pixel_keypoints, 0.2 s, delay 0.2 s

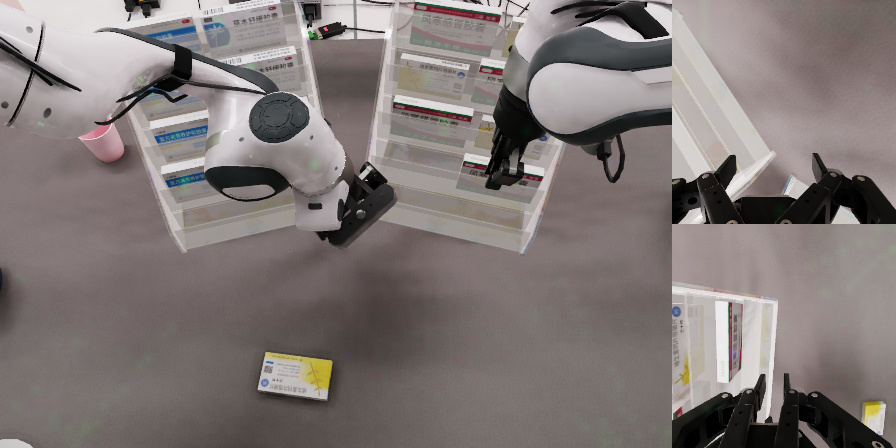R 236 -72 713, -3 55 84, -20 82 -54, 25. L 40 -15 872, 31 32 90, -74 67 2, 89. Camera 799, -4 -52 -86

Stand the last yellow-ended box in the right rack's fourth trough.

R629338527611431503611461486 L497480425491556424528488450
